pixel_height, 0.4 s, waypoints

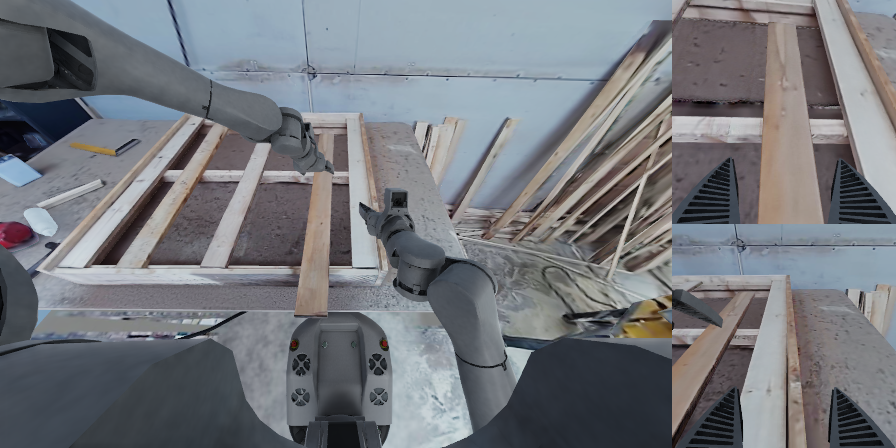R 134 471 414, 0 52 85, 100 1 0, 94. L -68 499 617, 12 81 58, 99 -10 -6, 108. Base. Head 0 54. Camera 667, 0 81 59, 100 0 0

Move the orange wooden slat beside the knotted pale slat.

R377206197500500500501 L320184156494496504501 B500500500 E500500
